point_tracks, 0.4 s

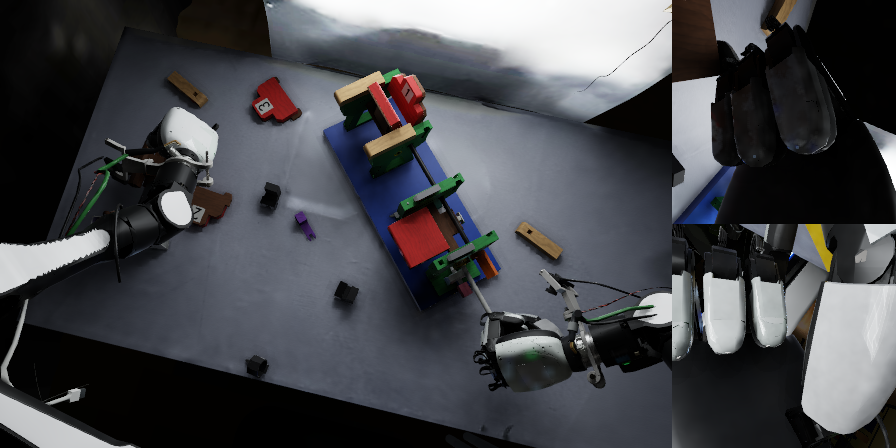R 256 166 867, 1 21 98, 90 -43 9, 24, tips 44 99 71, 47 48 76, 26 78 11, 41 75 -2, 54 74 -18. L -279 -95 968, -2 36 93, 23 -91 35, 74, tips 35 -120 79, 37 -19 82, 23 -72 15, 36 -75 1, 52 -72 -12. Camera 985, 0 -24 -97
0: (526.2, 329.0, 0.750)
1: (488.4, 337.3, 0.865)
2: (513.3, 324.5, 0.869)
3: (0.044, 0.099, 0.071)
4: (0.047, 0.048, 0.076)
5: (0.026, 0.078, 0.011)
6: (0.041, 0.075, -0.002)
7: (0.054, 0.074, -0.018)
10: (155.4, 133.8, 0.856)
11: (183.6, 145.7, 0.984)
12: (165.5, 193.2, 0.951)
13: (0.035, -0.120, 0.079)
14: (0.037, -0.019, 0.082)
15: (0.023, -0.072, 0.015)
16: (0.036, -0.075, 0.001)
17: (0.052, -0.072, -0.012)

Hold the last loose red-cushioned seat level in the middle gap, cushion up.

0: (532.7, 328.3, 0.720)
1: (488.9, 336.5, 0.835)
2: (520.5, 320.0, 0.840)
3: (0.044, 0.099, 0.070)
10: (169.8, 132.7, 0.841)
11: (204.6, 161.4, 0.958)
12: (191.8, 186.5, 0.939)
